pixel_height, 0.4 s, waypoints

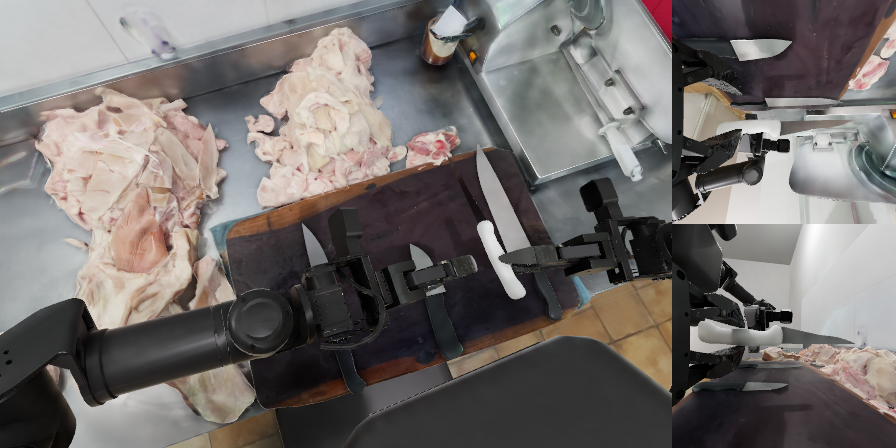R 266 648 154, -100 0 -9, 0 100 3, 30. L 204 653 143, 86 43 28, 42 -90 10, 56. Camera 807, 0 95 32, 100 0 0

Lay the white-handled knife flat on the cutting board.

R501263159500500500470 L467249160515499450501
